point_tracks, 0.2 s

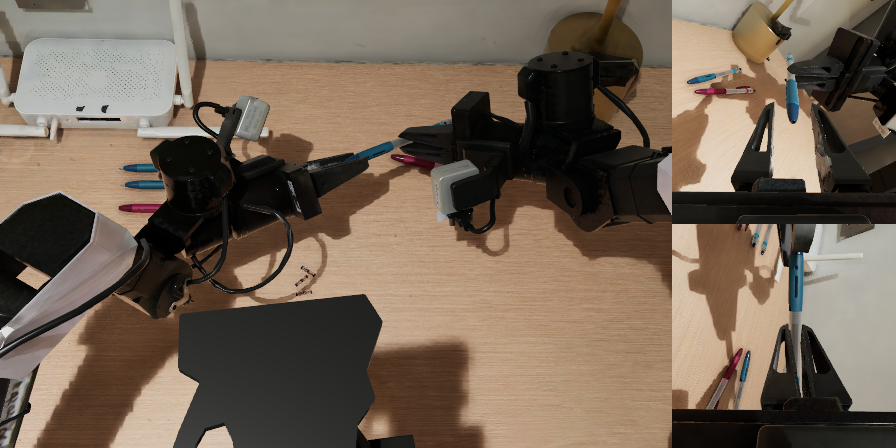R 80 -87 817, -82 -15 55, -18 -85 -49, 8. L 14 -63 801, 88 -37 30, 39 18 -90, 30. Camera 851, 3 -44 -90
0: (519.8, 152.5, 0.751)
1: (413.2, 153.4, 0.824)
2: (409.8, 129.3, 0.810)
10: (244.2, 205.0, 0.765)
11: (360.0, 165.6, 0.779)
12: (340.5, 160.2, 0.824)

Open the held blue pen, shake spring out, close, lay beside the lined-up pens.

0: (519.8, 152.6, 0.751)
1: (412.7, 150.1, 0.822)
2: (410.3, 133.0, 0.812)
10: (247.6, 203.4, 0.766)
11: (361.6, 163.7, 0.783)
12: (344.8, 159.2, 0.822)
